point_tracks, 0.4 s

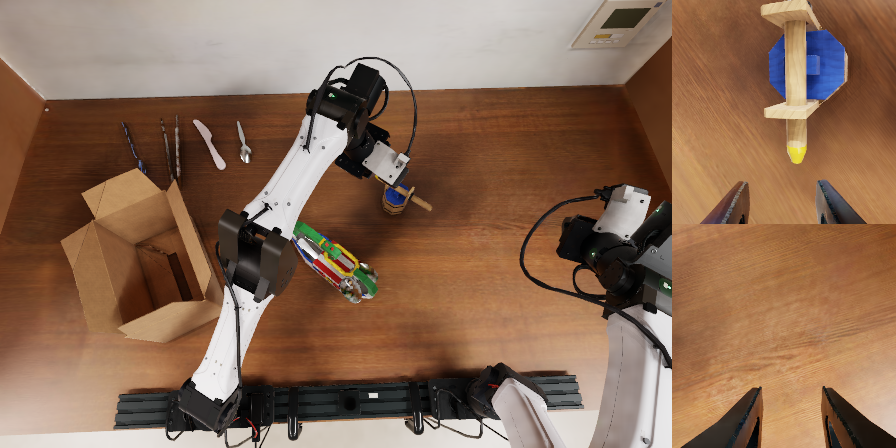R 421 4 631, 19 -37 91, 96 27 -9, 30. L 83 -123 759, 40 22 89, -56 83 4, 33. Camera 793, 0 -36 -93
0: (611.3, 256.9, 0.521)
1: (562.0, 222.3, 0.633)
2: (591.0, 230.1, 0.629)
10: (355.3, 141.2, 0.653)
11: (368.4, 175.9, 0.760)
12: (382.4, 155.1, 0.758)

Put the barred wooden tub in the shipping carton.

0: (611.4, 256.8, 0.521)
1: (562.2, 222.2, 0.633)
2: (591.3, 230.0, 0.628)
10: (360.4, 150.1, 0.683)
11: (371.4, 183.6, 0.790)
12: (385.2, 163.2, 0.789)
